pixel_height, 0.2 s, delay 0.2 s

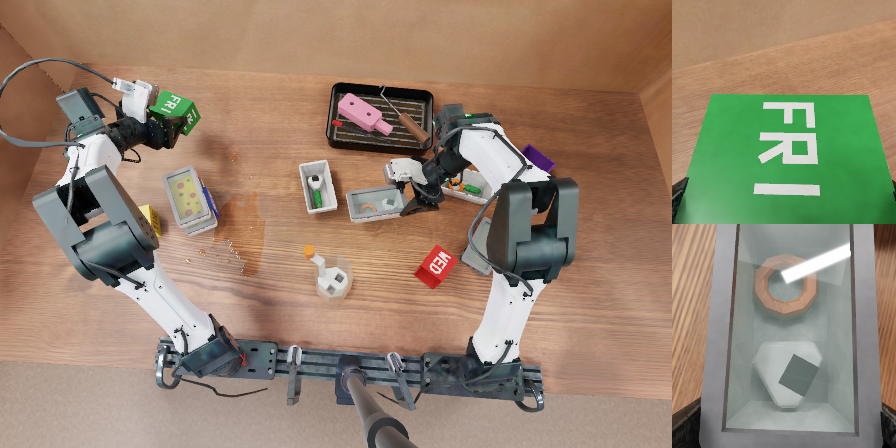R 160 779 369, -53 83 -14, -16 6 98, 70. L -367 718 541, 38 50 77, 91 -4 -42, 81. Camera 858, 1 93 37, 100 -1 0

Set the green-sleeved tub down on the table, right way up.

R397190156507516503459 L186126158505531502459
